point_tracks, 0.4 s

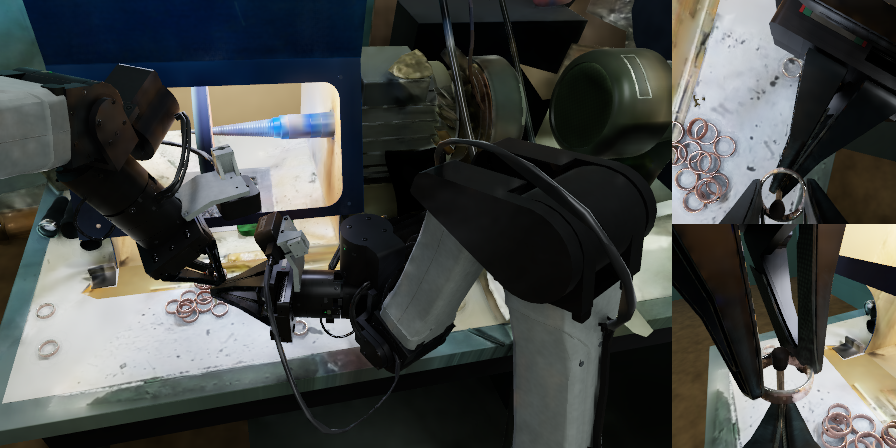R -135 80 566, -100 -2 4, 5 -60 80, 2. L -143 51 544, 39 57 72, 48 55 -69, 22. Camera 564, 7 -73 -68
0: (323.1, 293.9, 0.561)
1: (221.0, 297.5, 0.558)
2: (225.4, 284.5, 0.575)
10: (140.5, 206.1, 0.457)
11: (217.4, 280.3, 0.529)
12: (206.6, 257.8, 0.558)

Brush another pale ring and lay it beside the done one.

0: (328.6, 290.4, 0.567)
1: (228.7, 289.2, 0.570)
2: (233.4, 277.9, 0.586)
10: (138.0, 204.3, 0.456)
11: (213.6, 271.5, 0.536)
12: (208.3, 260.9, 0.550)
